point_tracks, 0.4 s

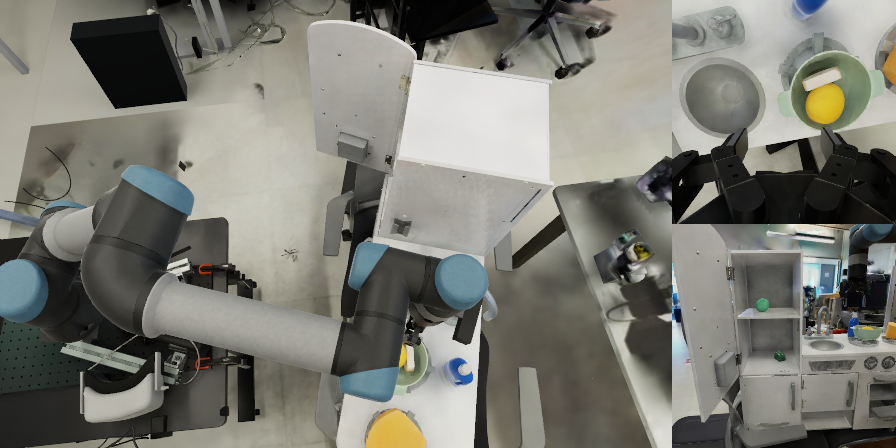R 159 192 858, -8 39 92, -39 84 -39, 66. Camera 1133, 0 -41 -91
0: (429.4, 304.6, 0.748)
1: (419.4, 298.0, 0.875)
2: (406.3, 336.5, 0.841)

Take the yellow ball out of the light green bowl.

0: (431.0, 358.6, 0.781)
1: (413.9, 339.6, 0.908)
2: (397.9, 376.7, 0.877)
